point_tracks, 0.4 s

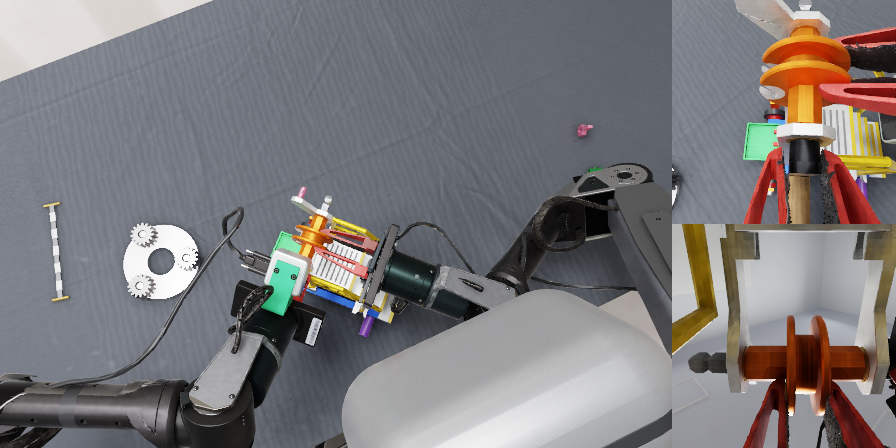R -10 27 664, -93 -35 10, -37 91 -21, 19. L -52 72 660, 25 -47 85, 93 35 -8, 16. Camera 923, 0 -23 -97
0: (414.7, 277.7, 0.652)
1: (334.0, 231.0, 0.668)
2: (323.0, 258.1, 0.660)
10: (261.8, 340.1, 0.558)
11: (308.7, 283.7, 0.658)
12: (283.2, 274.0, 0.661)

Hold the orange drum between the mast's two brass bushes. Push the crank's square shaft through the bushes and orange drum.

0: (414.7, 277.8, 0.652)
1: (336.0, 225.9, 0.670)
2: (320.8, 263.4, 0.658)
10: (261.8, 339.9, 0.558)
11: (303.1, 281.4, 0.659)
12: (288.9, 276.0, 0.660)
